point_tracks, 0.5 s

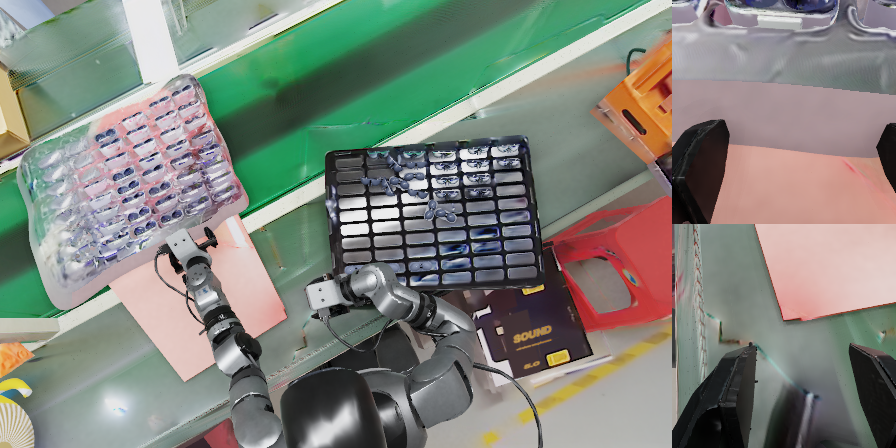R -50 164 966, -72 35 60, -28 -94 21, 51. L -347 32 1095, -40 -56 72, 87 -49 9, 79. Camera 1084, -4 -20 -98
0: (354.5, 286.9, 0.894)
1: (316.6, 318.8, 0.959)
2: (307.5, 285.9, 0.974)
10: (199.3, 269.7, 1.009)
11: (208.6, 227.3, 1.100)
12: (171.1, 248.0, 1.091)

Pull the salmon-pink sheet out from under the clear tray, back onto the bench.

0: (304.4, 300.5, 0.937)
1: (284.8, 335.1, 1.010)
2: (270.5, 311.0, 1.023)
10: (199.3, 269.7, 1.009)
11: (208.7, 227.2, 1.100)
12: (171.1, 247.9, 1.091)
